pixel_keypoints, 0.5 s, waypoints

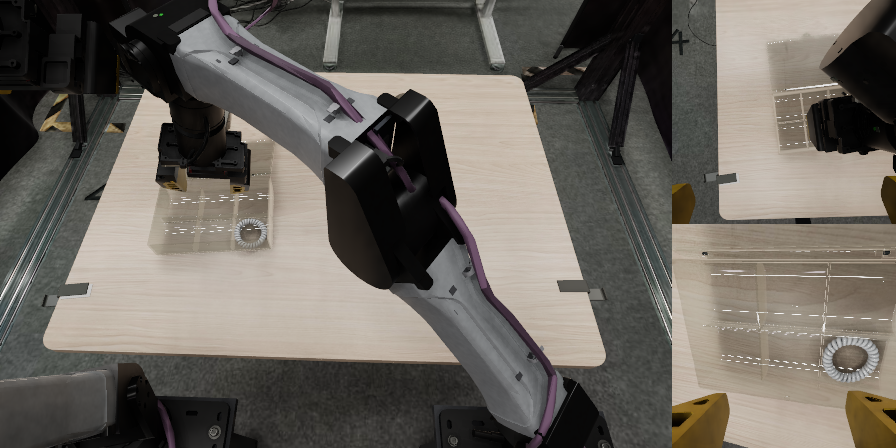R -181 -56 570, -19 48 86, 98 3 20, 60. L -269 -134 377, 3 6 100, 100 1 -3, 94. Camera 574, -1 -52 -86

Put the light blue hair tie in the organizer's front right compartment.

R362353468334444475419445476 L109175500
